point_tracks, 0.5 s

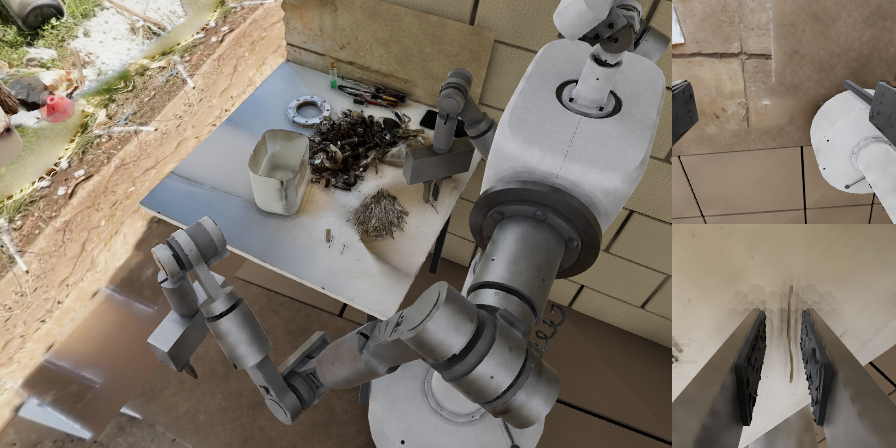R 253 -75 1441, -1 63 78, 95 -23 19, 18. L -257 254 1073, 1 62 78, 48 -69 54, 94. Camera 1096, 0 -63 -78
0: (437.4, 164.2, 1.347)
1: (424.0, 197.7, 1.437)
2: (437.0, 194.6, 1.444)
10: (194.2, 322.6, 0.979)
11: (224.3, 328.6, 1.104)
12: (189.4, 375.3, 1.042)

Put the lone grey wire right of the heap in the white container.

0: (438.9, 164.8, 1.346)
1: (425.3, 198.3, 1.436)
2: (438.4, 195.2, 1.443)
10: (194.3, 322.7, 0.979)
11: (224.4, 328.7, 1.104)
12: (189.5, 375.4, 1.042)
